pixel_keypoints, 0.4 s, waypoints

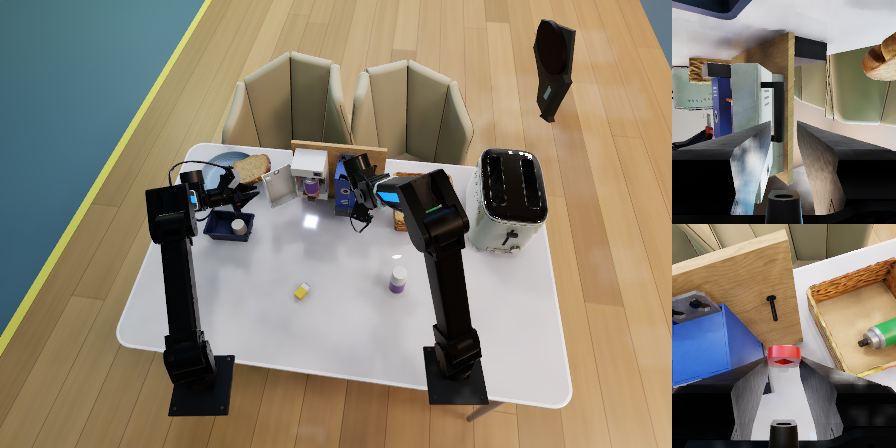R 104 -114 1120, 16 -19 97, 92 38 -8, 28. L -254 -103 1233, 86 -21 46, -45 -75 49, 21. Camera 1101, -3 -53 -84

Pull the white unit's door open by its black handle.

R536444516534437514540438516 L381462500416442502421460498
